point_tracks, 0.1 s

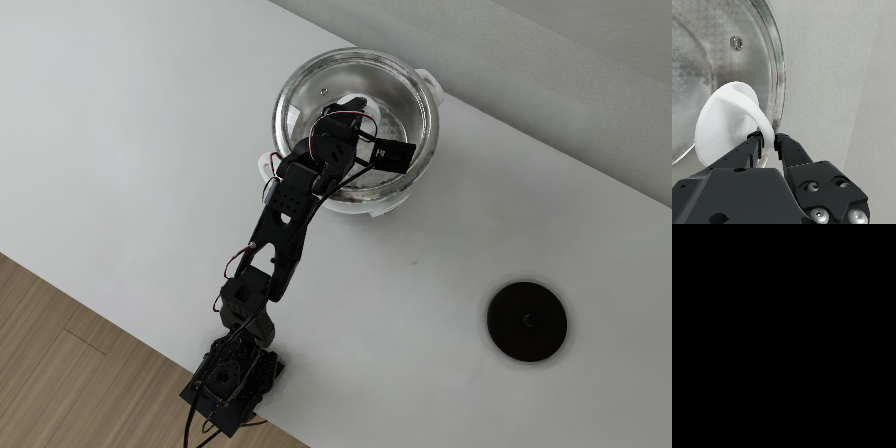R 32 -157 722, 44 -65 62, 15 -63 -76, 6. Camera 891, 0 -24 -97
0: (318.3, 154.9, 0.647)
1: (359.7, 108.8, 0.732)
2: (363.3, 92.5, 0.712)

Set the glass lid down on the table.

0: (317.9, 151.9, 0.637)
1: (360.3, 103.6, 0.719)
2: (363.2, 90.8, 0.704)
